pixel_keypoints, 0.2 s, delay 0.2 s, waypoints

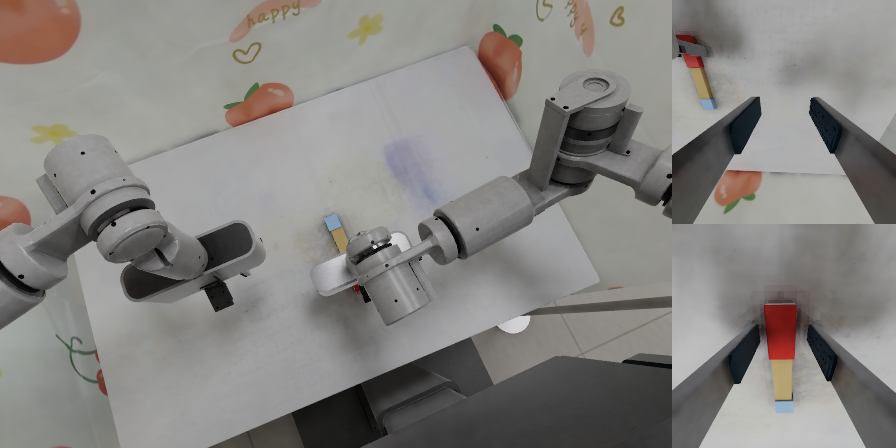R 40 101 812, 0 24 97, -92 38 -9, 49. L -174 85 669, 1 24 97, -92 39 -9, 50. Camera 833, 0 -24 -97

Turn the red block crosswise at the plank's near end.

R524564505529571503511583506 L369563502374590502412566501
